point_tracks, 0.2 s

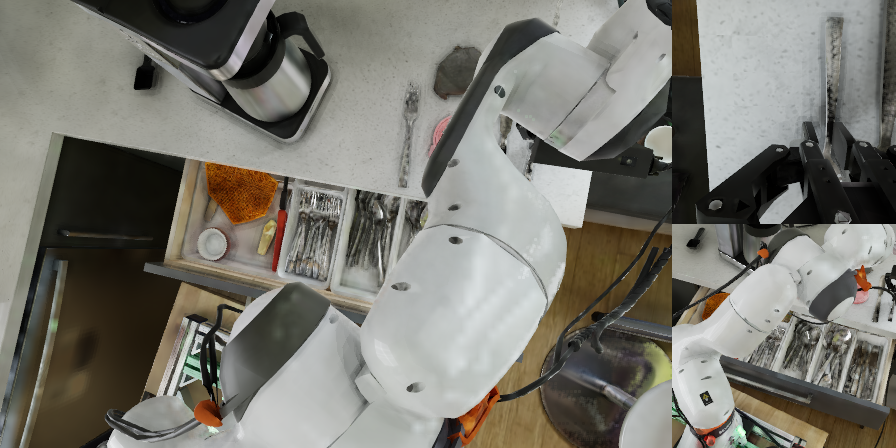R 362 -143 692, 13 18 97, -97 -19 17, 20. Camera 753, -16 -7 -98
0: (572.3, 112.0, 0.575)
1: (553.4, 144.9, 0.689)
2: (529.7, 141.4, 0.696)

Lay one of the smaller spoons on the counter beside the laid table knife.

0: (572.4, 112.8, 0.577)
1: (553.7, 145.3, 0.690)
2: (530.1, 141.7, 0.697)
